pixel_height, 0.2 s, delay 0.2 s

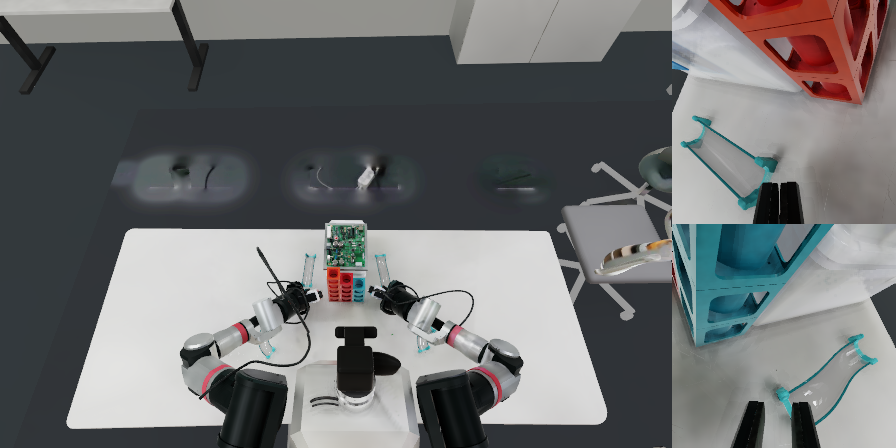R 158 1369 517, -42 67 62, 41 -46 78, 17. L -140 1383 521, 45 65 61, 31 52 -79, 0. Camera 1425, -2 86 51, 100 2 0

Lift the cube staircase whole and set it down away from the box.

R381294048506481493499 L311295035506517507500
